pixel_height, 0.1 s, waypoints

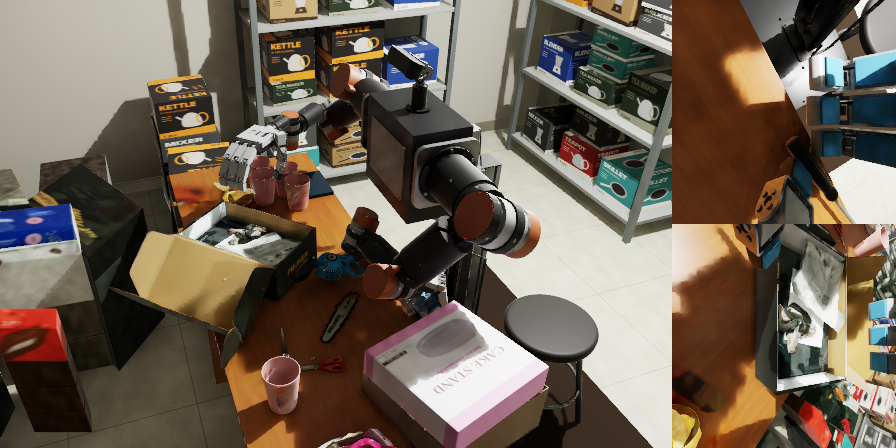R -243 1054 1811, 0 99 -16, 87 7 49, 126, tips -101 -37 149, -153 -186 136, -124 -205 134, -97 -224 130. L 244 1292 1404, -25 97 -6, 89 26 37, 8, tips -98 75 129, -87 95 121, -56 101 110, -30 115 102. Camera 1305, 0 56 83, 100 0 0

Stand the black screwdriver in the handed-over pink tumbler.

R263178251500500500502t499500500i500501500m501501500 L387315060515472532501t500501499i500500500
